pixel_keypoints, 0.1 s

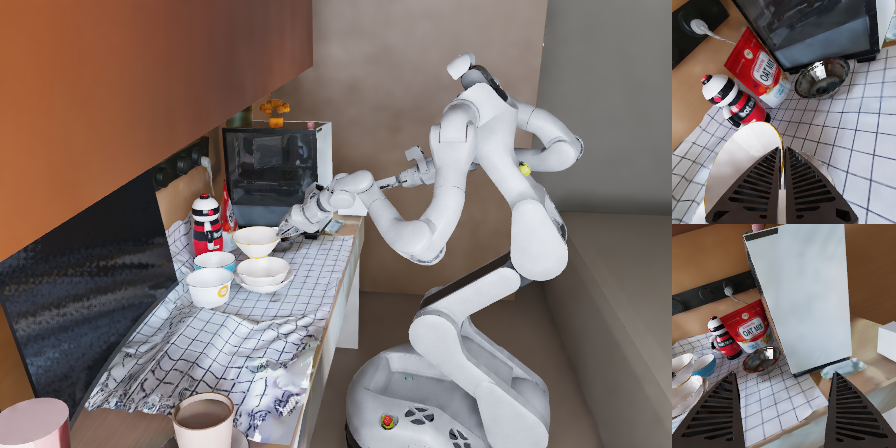R 136 -131 2173, -89 26 38, 39 -4 92, 119. L -176 28 1926, -59 37 72, 80 40 45, 5. Base. Camera 850, 0 -94 -34

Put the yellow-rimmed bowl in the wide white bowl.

L471504494452526492448524494 B500500500
